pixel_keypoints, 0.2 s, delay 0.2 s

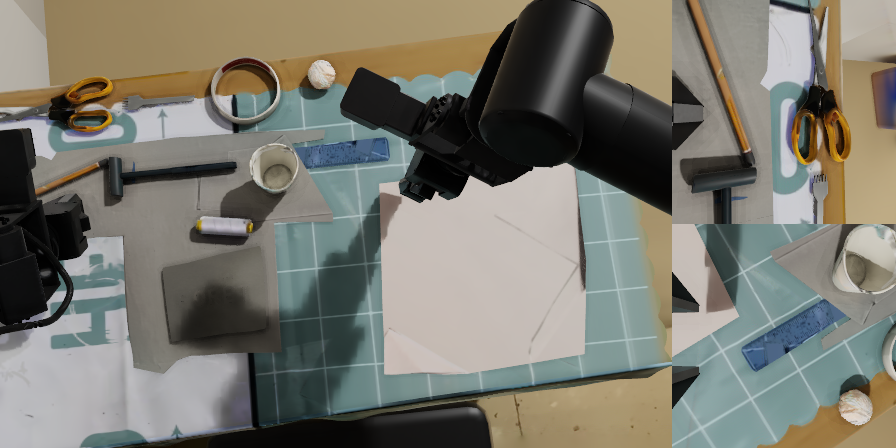R 99 -66 867, -17 7 98, 42 -90 13, 41. L -328 -21 908, -5 -31 95, 99 -10 2, 0. Camera 903, 0 -21 -98

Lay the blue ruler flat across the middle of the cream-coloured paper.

R544326518537418512535337517 L205525502245477502229479502
